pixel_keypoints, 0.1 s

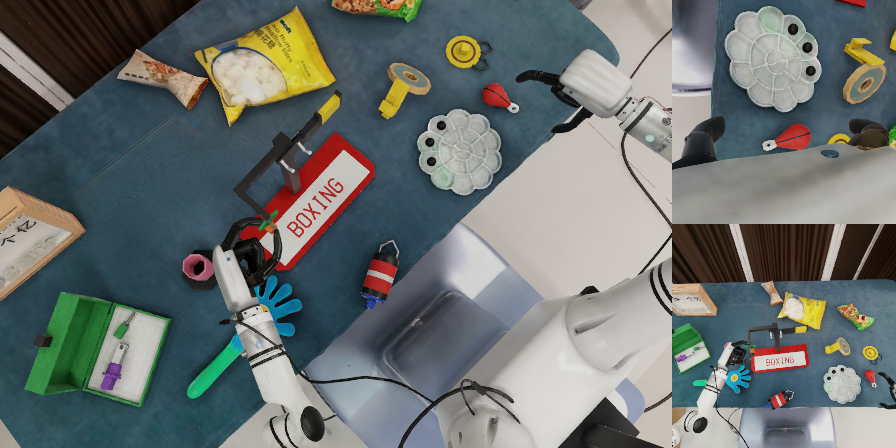R 358 -209 961, -55 18 82, -65 -70 -28, 105, tips -2 71 141, -9 166 143, -18 69 92, -34 75 80, -51 77 69. L -102 4 871, 63 -77 12, -78 -63 5, 14, tips -3 100 113, 16 116 144, 20 69 88, 37 74 78, 53 77 69. Camera 1052, 1 -19 -98

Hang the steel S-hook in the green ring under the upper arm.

L388591499432498499442510500t500500500i500500500
